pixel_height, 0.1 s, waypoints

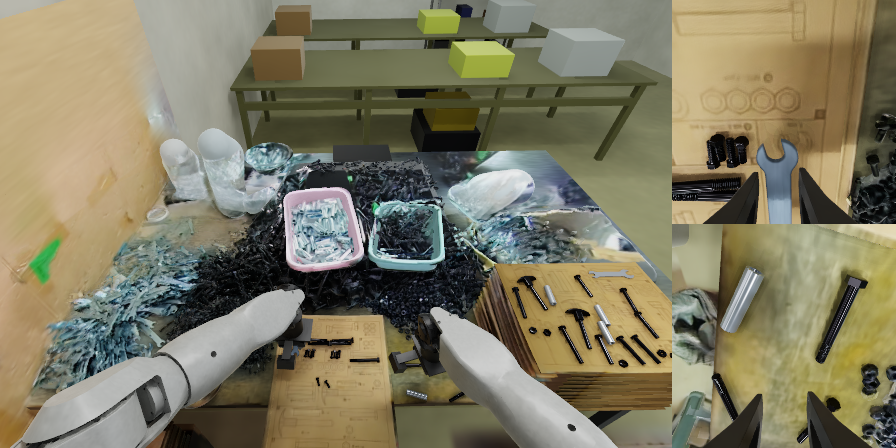R 233 844 387, 11 99 3, -24 -1 97, 27. L -122 876 461, 0 100 -1, -100 0 6, 24. Base. Camera 920, -1 67 74, 100 1 0

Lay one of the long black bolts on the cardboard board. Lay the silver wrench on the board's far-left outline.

R448372079501497500501 L295349039500500500486 B499500500
